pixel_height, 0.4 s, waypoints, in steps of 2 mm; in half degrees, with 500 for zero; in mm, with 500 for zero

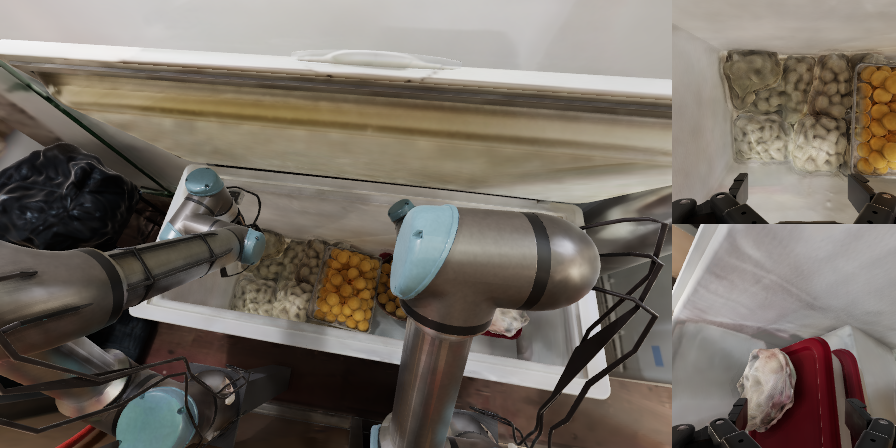R 306 947 176, 59 59 -56, -64 76 12, 84. L -352 884 305, -2 99 -14, 99 0 -17, 87. Camera 1456, -6 92 38, 100 7 0

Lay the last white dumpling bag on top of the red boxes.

R414267215522482515499 L244242286500500500499
